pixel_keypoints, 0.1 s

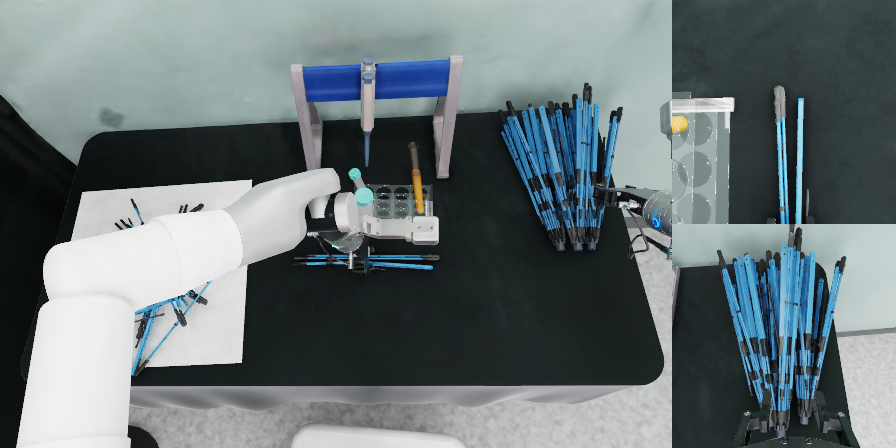R 458 -53 749, 11 -25 96, 99 5 -10, 40. L 64 67 910, 32 32 89, -4 94 -33, 29. Camera 876, -9 -42 -90

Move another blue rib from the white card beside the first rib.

R820476500761450500795453500 L514524499532571498532531500
